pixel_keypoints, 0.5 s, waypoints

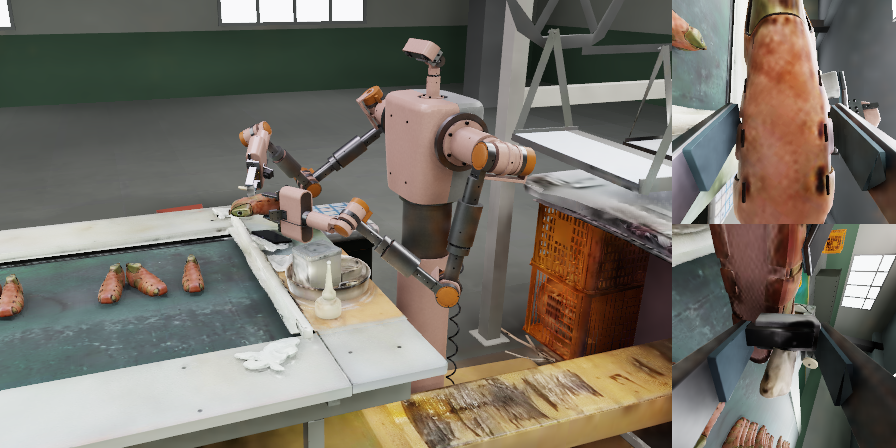R -249 -102 1878, -7 70 -71, 2 -71 -71, 42. L -195 -53 1848, -73 -22 64, -2 -94 -34, 60. Camera 827, 0 -94 -34

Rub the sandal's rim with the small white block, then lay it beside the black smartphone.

R417410500412452492411445508 L461485501433462505433481498
